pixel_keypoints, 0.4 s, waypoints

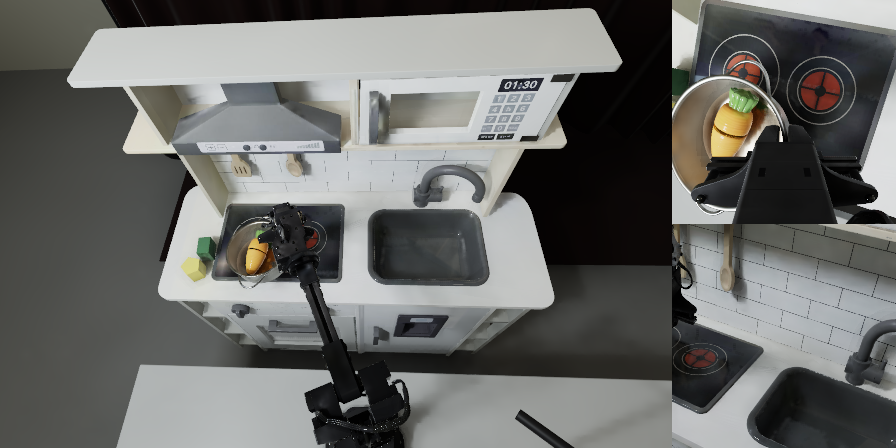R -96 33 710, -15 22 96, 98 -11 18, 7. Camera 775, -7 -50 -86

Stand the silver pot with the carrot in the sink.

R544506487528520496538522490
